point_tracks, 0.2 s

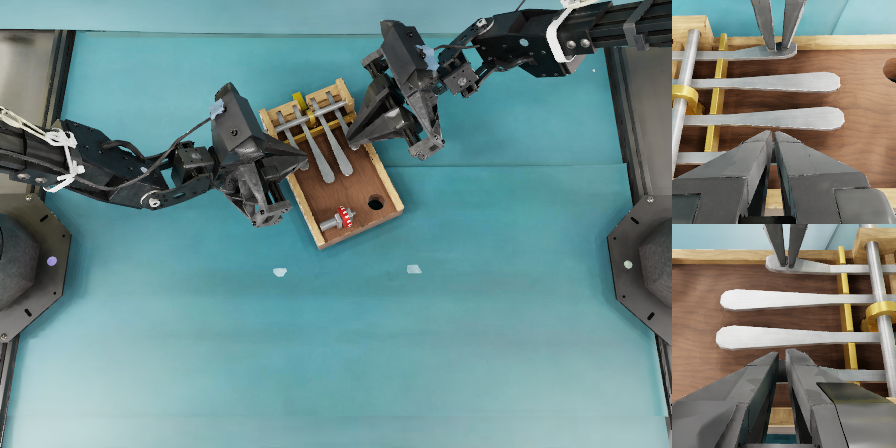R 28 -120 687, -77 48 41, -41 -87 26, 0. L -49 -89 678, 78 -20 59, 43 87 -26, 0. Camera 685, 0 -28 -96
0: (430.0, 84.8, 0.638)
1: (359.0, 142.8, 0.684)
2: (352.9, 130.8, 0.689)
10: (218.8, 170.9, 0.607)
11: (302.7, 164.6, 0.675)
12: (296.7, 152.3, 0.680)

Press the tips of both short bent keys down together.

0: (430.3, 86.3, 0.641)
1: (360.0, 144.2, 0.688)
2: (353.9, 132.3, 0.693)
10: (219.5, 174.0, 0.608)
11: (302.8, 168.2, 0.678)
12: (296.9, 156.0, 0.683)
